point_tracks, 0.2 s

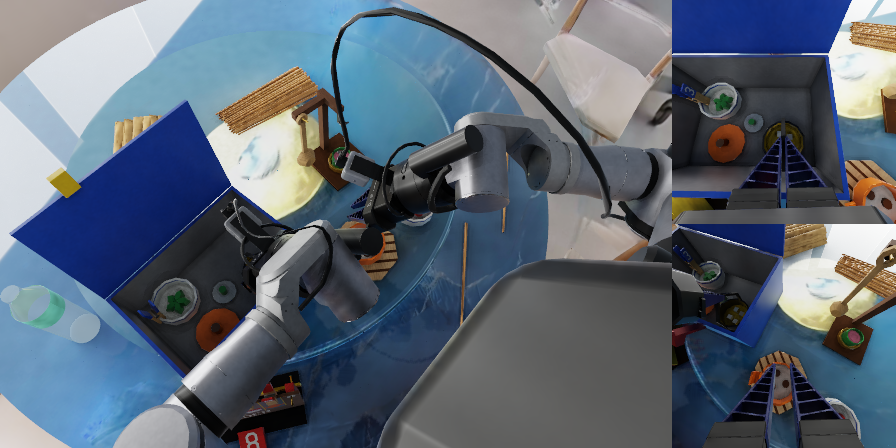R 31 -24 784, -62 19 76, 28 -85 44, 22. L -141 64 772, -51 -1 86, 62 -70 36, 7. Camera 825, 0 -46 -89
0: (400.4, 195.4, 0.693)
1: (349.8, 220.6, 0.775)
2: (355.8, 201.6, 0.794)
10: (285.5, 265.0, 0.669)
11: (263.5, 253.6, 0.777)
12: (253.4, 264.4, 0.767)

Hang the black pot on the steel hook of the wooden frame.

0: (400.4, 195.4, 0.693)
1: (349.7, 220.7, 0.775)
2: (355.7, 201.5, 0.794)
10: (282.2, 262.1, 0.661)
11: (259.8, 252.6, 0.768)
12: (252.1, 260.6, 0.761)
